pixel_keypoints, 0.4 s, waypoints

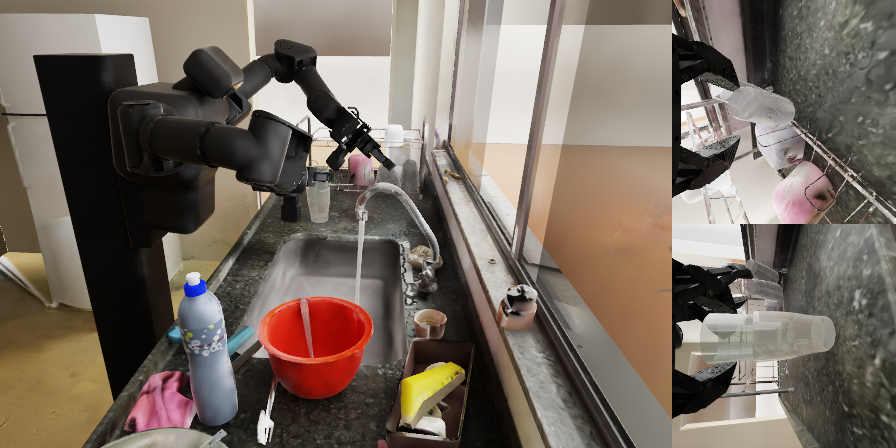R -51 -150 1405, 33 -10 94, -94 -14 32, 65. L 181 -205 1547, 61 35 71, -42 -61 67, 65. Camera 662, 0 -92 -38

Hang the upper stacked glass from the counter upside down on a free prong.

R469387470493391476477388469 L533381497546397499560418495
